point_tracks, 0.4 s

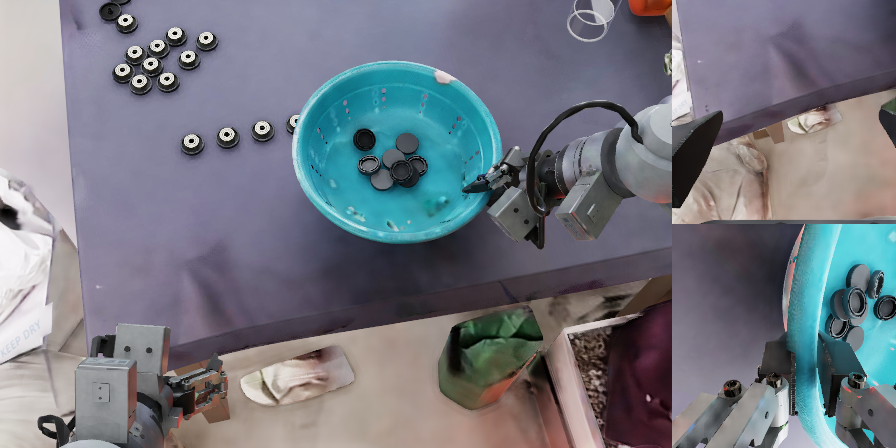R 177 -40 1063, -52 10 85, -66 -68 -33, 14. L -178 141 884, 3 -25 97, 100 5 -2, 97. Camera 1025, 0 -43 -90
0: (539.6, 180.5, 0.961)
1: (480.2, 202.6, 1.069)
2: (464.2, 184.4, 1.057)
10: (142.5, 405.4, 0.768)
11: (225.5, 356.8, 0.883)
12: (117.6, 351.4, 0.885)

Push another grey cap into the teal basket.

0: (537.4, 187.8, 0.984)
1: (483.4, 213.1, 1.095)
2: (460.2, 186.3, 1.078)
10: (142.3, 405.5, 0.768)
11: (225.6, 356.8, 0.883)
12: (117.2, 351.4, 0.885)
